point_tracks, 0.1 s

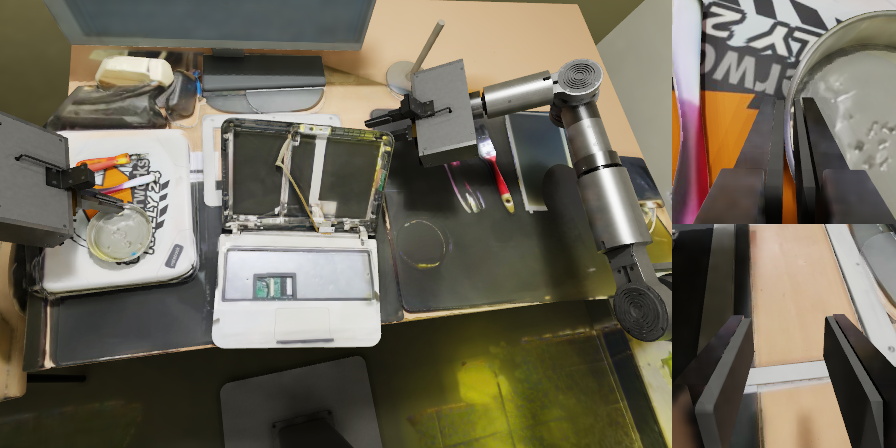R 63 -155 646, -92 15 37, -3 -94 33, 26. L -334 -28 577, 43 21 88, 30 88 -36, 3. Camera 652, 17 -32 -93
0: (446.8, 113.1, 0.602)
1: (374.3, 143.4, 0.638)
2: (372.8, 119.9, 0.653)
10: (20.8, 180.1, 0.471)
11: (113.5, 211.8, 0.573)
12: (112.1, 198.4, 0.581)

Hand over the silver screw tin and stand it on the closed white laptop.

0: (444.6, 112.7, 0.601)
1: (372.4, 143.6, 0.637)
2: (370.7, 120.0, 0.652)
10: (21.3, 180.4, 0.472)
11: (114.3, 218.3, 0.570)
12: (111.7, 192.9, 0.586)
